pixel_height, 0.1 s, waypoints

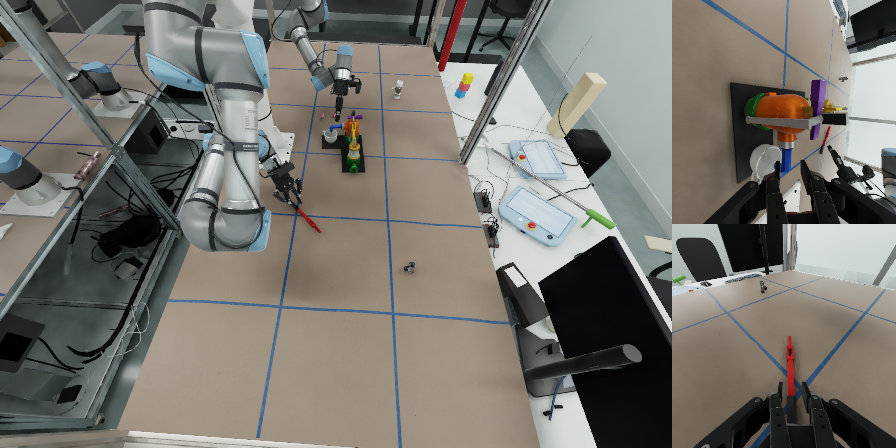R -154 960 756, 48 71 -52, -75 2 -67, 33. L 20 878 1228, -11 70 -71, 1 -71 -70, 33. Camera 1009, 1 83 56, 100 -1 0

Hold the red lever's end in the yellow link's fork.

R297204049500500500499 L338115148499501500501
